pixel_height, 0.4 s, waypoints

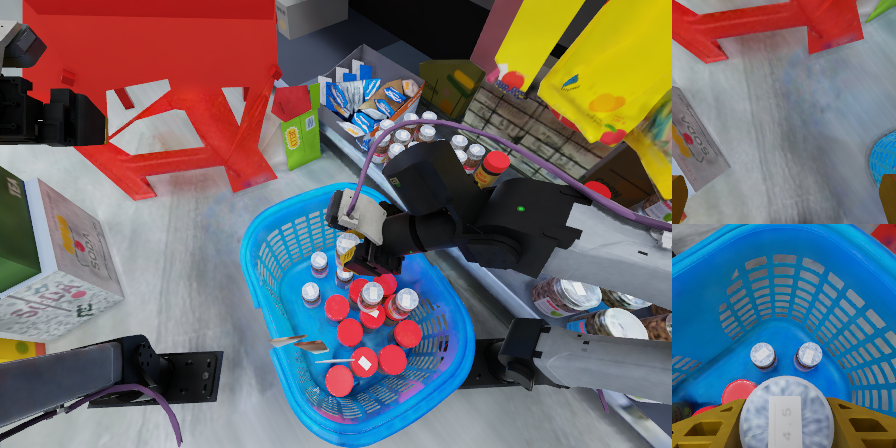R 30 405 187, -65 74 16, 21 -3 98, 34. L -355 259 275, -2 88 47, 100 1 3, 93. Camera 694, 2 87 49, 100 -2 0

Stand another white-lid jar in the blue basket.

R333288238501457508466 L057134435
